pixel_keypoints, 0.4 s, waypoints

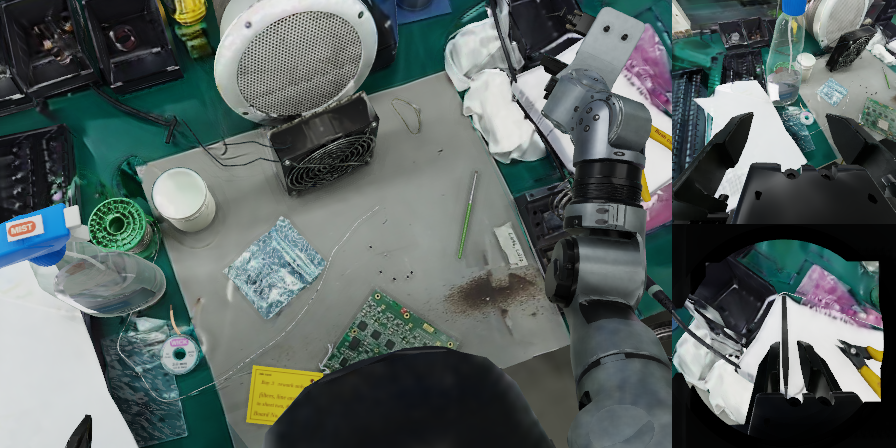R 298 -176 729, 35 -36 86, 85 51 -13, 18. L -256 172 502, 6 -64 77, 100 4 -5, 82. Camera 714, 0 -26 -96

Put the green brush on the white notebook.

R752290450736256457761277459 L132924500
